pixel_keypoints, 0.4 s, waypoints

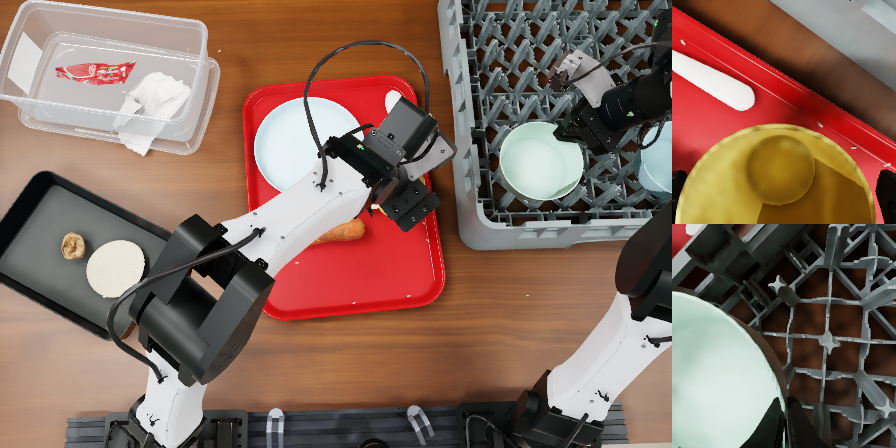R 330 -133 825, -39 16 91, 64 -66 39, 4. L 102 -60 868, 34 2 94, 60 77 -23, 92. Camera 891, 1 -30 -95

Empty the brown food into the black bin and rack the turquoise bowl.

R791321508720372508726361506 L545434506589486506541403506
